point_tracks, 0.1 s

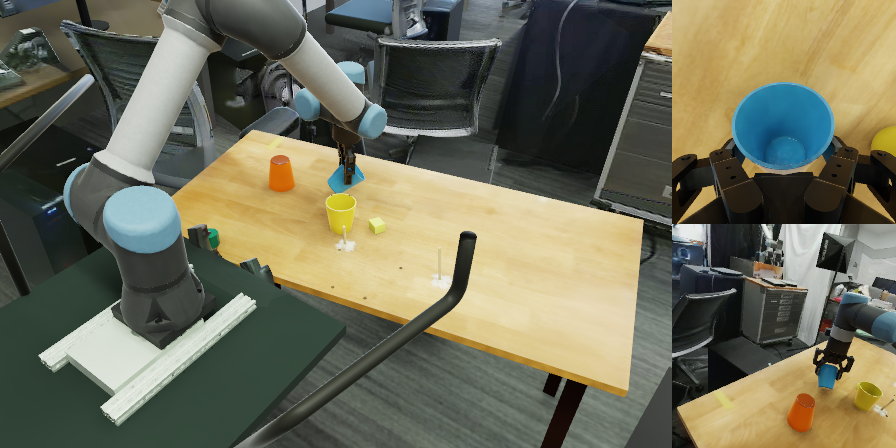R 26 -137 1555, -2 80 60, 16 60 -79, 67. Camera 909, 0 -79 -61
0: (347.0, 133.9, 1.483)
1: (342.8, 165.1, 1.589)
2: (348.3, 182.0, 1.521)

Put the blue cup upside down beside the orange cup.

0: (357.2, 130.9, 1.485)
1: (342.0, 165.2, 1.568)
2: (344.9, 174.4, 1.531)
